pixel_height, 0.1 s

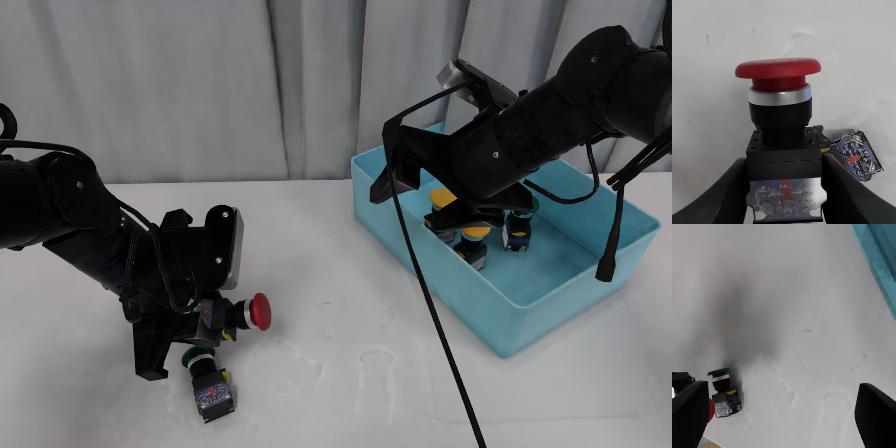R 76 386 461, -58 77 28, 81 57 13, 77. L -130 472 385, 37 90 23, 1 24 -97, 36. Camera 576, 0 67 75, 100 1 0

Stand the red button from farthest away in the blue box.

R396209203487500520501 L243284136508484484464
